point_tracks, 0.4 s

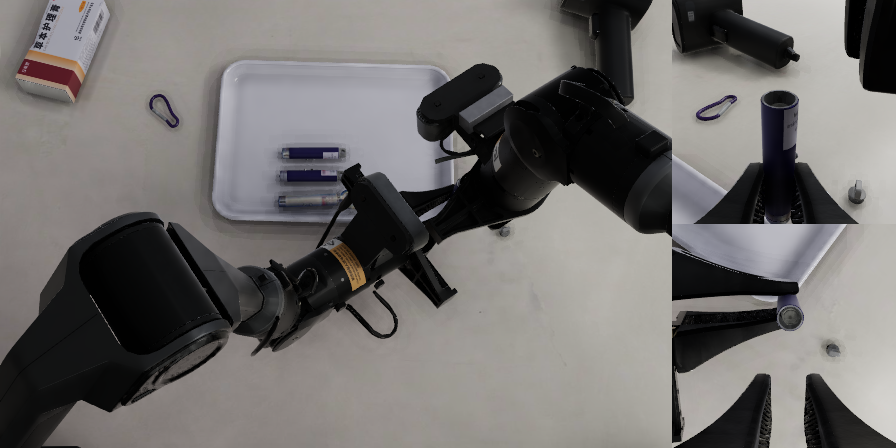R 143 -21 786, -8 23 97, 82 -54 19, 15. L 116 -22 854, 79 -45 41, 58 78 -25, 11. Camera 856, 1 -33 -94
0: (526.3, 162.8, 0.669)
1: (473.0, 211.2, 0.782)
2: (502.6, 191.2, 0.789)
10: (357.7, 257.9, 0.805)
11: (459.0, 214.6, 0.850)
12: (440.2, 190.7, 0.858)

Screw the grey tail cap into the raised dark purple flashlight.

0: (567.3, 203.6, 0.712)
1: (533.7, 264.5, 0.819)
2: (539.7, 231.0, 0.831)
10: (334.5, 231.3, 0.816)
11: (427.1, 176.9, 0.865)
12: (410.0, 157.2, 0.868)
